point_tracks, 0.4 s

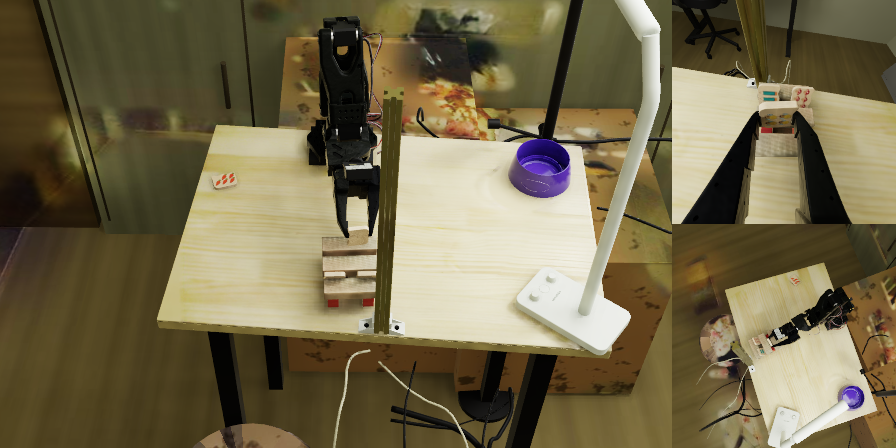R 28 4 1225, 10 87 -48, -99 8 -7, 23. Camera 991, -1 -67 -74
0: (346.9, 152.4, 1.283)
1: (372.9, 225.9, 1.226)
2: (340.7, 228.5, 1.224)

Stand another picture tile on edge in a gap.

0: (345.3, 158.9, 1.291)
1: (367.6, 232.5, 1.233)
2: (339.3, 234.4, 1.231)
